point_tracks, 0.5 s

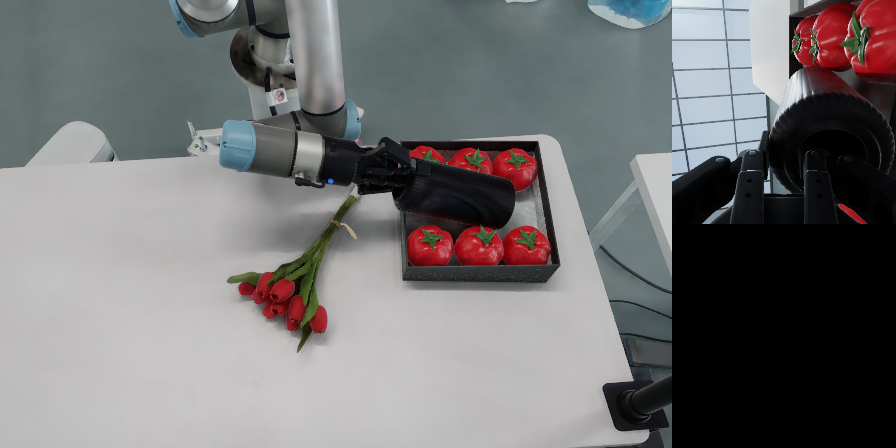R 135 -80 981, 96 13 23, -27 45 85, 25. Camera 973, 1 -47 -88
0: (348.5, 163.7, 0.953)
1: (424.2, 167.9, 0.961)
2: (413.5, 182.3, 1.000)

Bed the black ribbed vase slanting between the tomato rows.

0: (348.7, 164.8, 0.954)
1: (427.0, 165.2, 0.953)
2: (411.0, 186.4, 1.011)
